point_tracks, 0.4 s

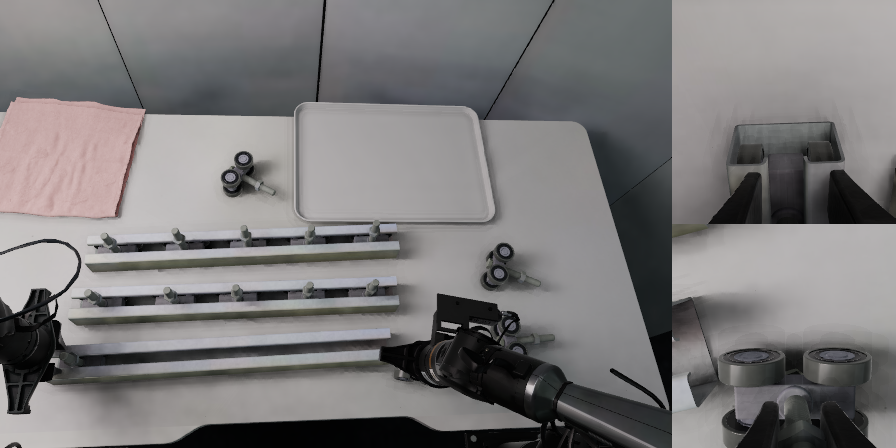R 139 213 774, -5 27 96, 98 18 0, 18. L -418 198 742, -8 42 90, -6 -91 42, 29. Camera 843, 9 -42 -90
0: (447.1, 362.6, 0.658)
1: (414.5, 360.6, 0.774)
2: (438.7, 364.9, 0.774)
10: (11.5, 341.1, 0.633)
11: (54.9, 341.6, 0.752)
12: (49.0, 375.9, 0.731)

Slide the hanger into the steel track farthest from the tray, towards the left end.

0: (446.9, 345.5, 0.662)
1: (420.6, 347.4, 0.777)
2: (433.3, 350.5, 0.777)
10: (14.3, 342.7, 0.639)
11: (57.8, 344.2, 0.758)
12: (51.8, 378.7, 0.736)
